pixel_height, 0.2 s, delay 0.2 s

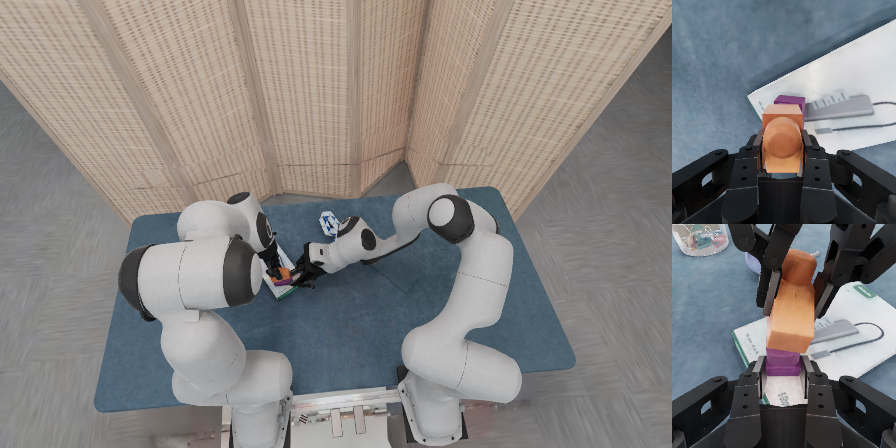R -163 1147 504, -76 65 -9, -12 0 99, 29. L -210 1103 507, 22 94 -25, -12 28 95, 28. Camera 1190, -1 85 53, 100 1 0

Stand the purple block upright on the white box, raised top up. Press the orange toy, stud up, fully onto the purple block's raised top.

R294278044500500500471 L280272092501500501472
